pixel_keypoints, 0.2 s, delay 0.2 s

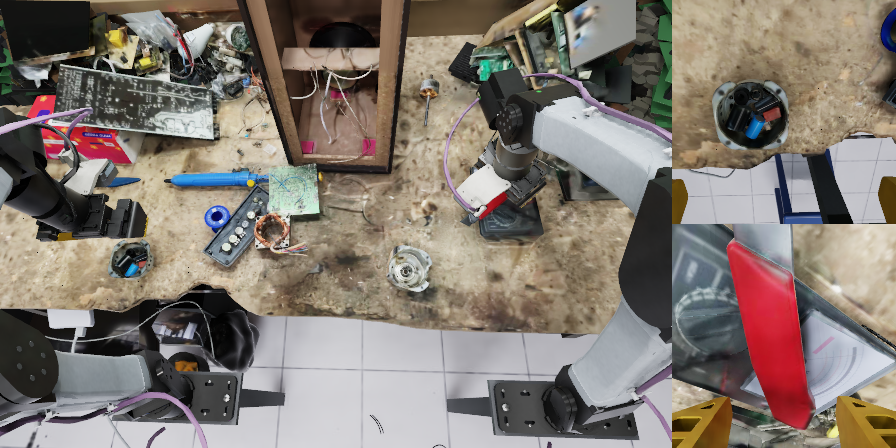R 306 -72 721, 27 27 92, -58 -72 38, 50. L -374 12 657, 11 34 93, 99 -4 -10, 93. Camera 726, -7 -41 -91

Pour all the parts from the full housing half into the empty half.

R673410527680470523650428524 L229479571308522559246523553
